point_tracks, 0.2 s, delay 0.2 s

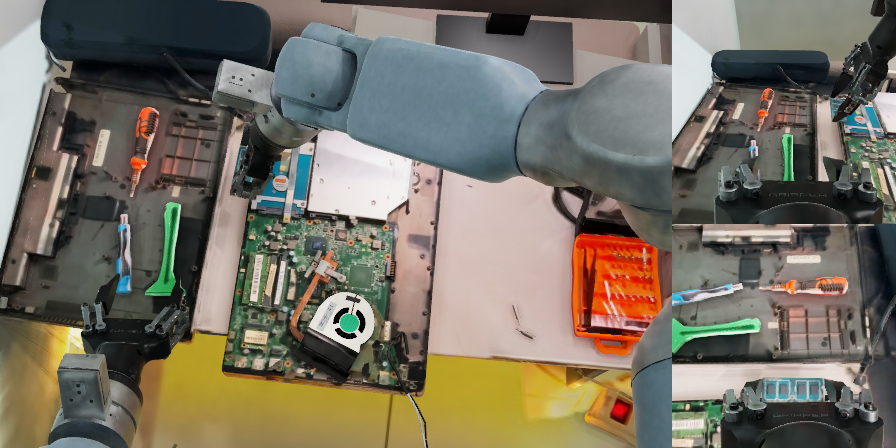R -124 -71 1096, -37 24 89, 15 -94 32, 69. L -218 65 988, 4 -58 81, 100 4 -2, 69. Camera 1063, 0 -33 -94
0: (267.4, 137.1, 0.988)
1: (232.7, 200.7, 1.081)
2: (245.4, 137.3, 1.110)
10: (122.6, 353.5, 0.890)
11: (186.2, 281.9, 0.987)
12: (109.2, 278.7, 0.988)

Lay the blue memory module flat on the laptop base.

0: (319.6, 134.3, 0.987)
1: (282.4, 181.2, 1.088)
2: (290.9, 148.0, 1.103)
10: (122.5, 353.5, 0.890)
11: (186.6, 282.0, 0.987)
12: (108.7, 278.6, 0.988)
